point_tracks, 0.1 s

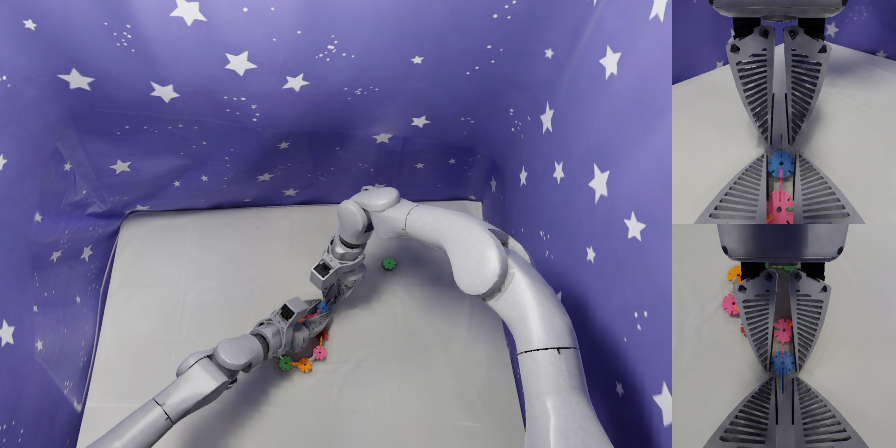R -12 178 1311, -18 61 77, -72 -61 32, 18. L -34 210 1318, 53 -18 83, 72 62 -33, 31. Camera 1281, 0 -47 -88
0: (340.4, 269.9, 1.219)
1: (336.8, 301.9, 1.305)
2: (325.6, 291.7, 1.317)
10: (293.3, 325.6, 1.219)
11: (329.8, 316.2, 1.310)
12: (315.1, 302.3, 1.326)

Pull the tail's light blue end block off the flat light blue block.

0: (340.9, 270.7, 1.224)
1: (337.3, 302.6, 1.309)
2: (326.2, 292.4, 1.322)
10: (293.4, 325.6, 1.218)
11: (329.4, 315.7, 1.310)
12: (315.6, 302.7, 1.326)
